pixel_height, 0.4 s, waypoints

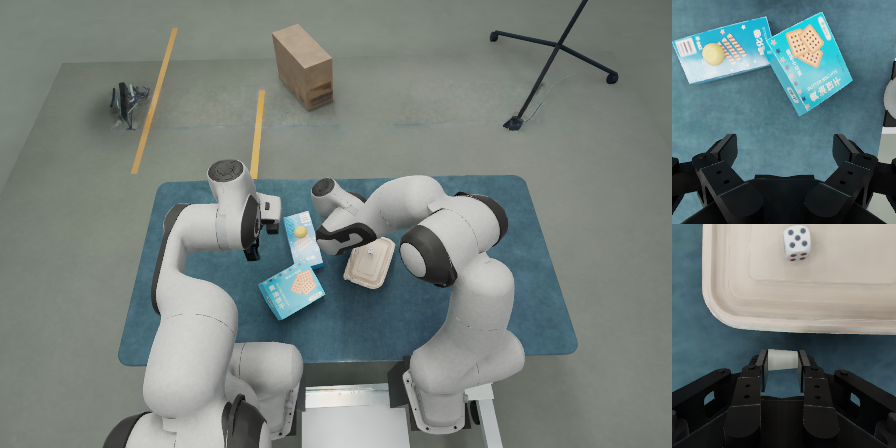R 29 1172 547, 21 98 -7, -32 0 -95, 25. L -219 918 433, 0 100 -1, 4 -1 -100, 85. Camera 1215, 0 88 47, 100 0 0

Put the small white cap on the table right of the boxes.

R366230115499499501475
